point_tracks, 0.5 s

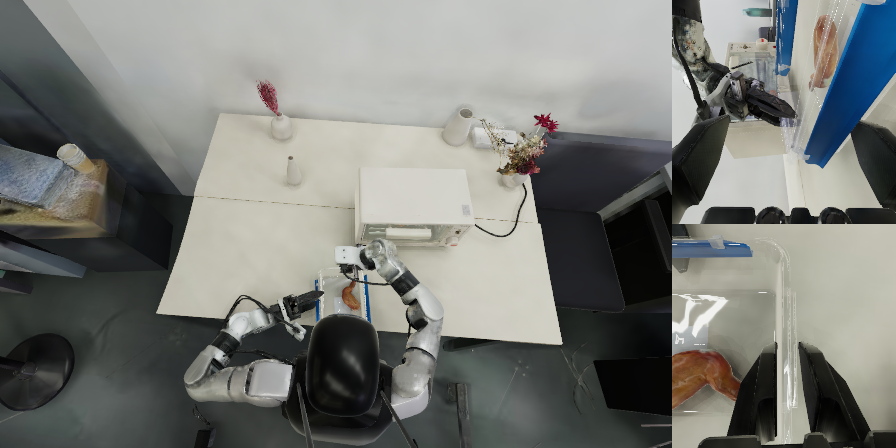R 22 133 965, -62 37 70, -7 -90 42, 12. L -50 207 909, 91 -29 31, -16 46 87, 79. Camera 980, 2 -42 -91
0: (371.5, 256.7, 0.881)
1: (343.7, 274.3, 0.958)
2: (342.9, 263.9, 0.971)
10: (276.4, 314.8, 0.871)
11: (316.2, 303.1, 0.952)
12: (320.1, 293.7, 0.866)

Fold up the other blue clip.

0: (371.6, 256.7, 0.881)
1: (343.7, 272.4, 0.960)
2: (343.2, 265.8, 0.969)
10: (270.7, 314.1, 0.855)
11: (311.9, 302.4, 0.935)
12: (315.1, 292.5, 0.848)
